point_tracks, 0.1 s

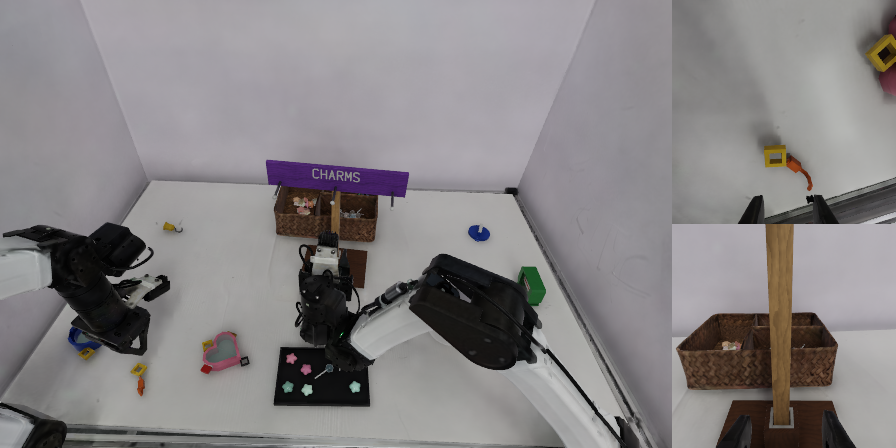R -9 64 788, 13 -66 74, 99 10 -8, 40. L -354 210 662, 4 72 69, 92 23 -31, 28. Camera 691, 2 -74 -67
0: (322.7, 301.8, 0.698)
1: (317.4, 253.3, 0.790)
2: (346.2, 256.4, 0.785)
10: (99.9, 305.3, 0.579)
11: (143.0, 349.7, 0.654)
12: (122.1, 340.7, 0.669)

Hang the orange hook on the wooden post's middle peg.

0: (322.7, 301.8, 0.698)
1: (317.4, 253.4, 0.790)
2: (346.1, 256.5, 0.785)
10: (97.1, 307.8, 0.579)
11: (135.7, 354.2, 0.652)
12: (114.2, 344.9, 0.665)
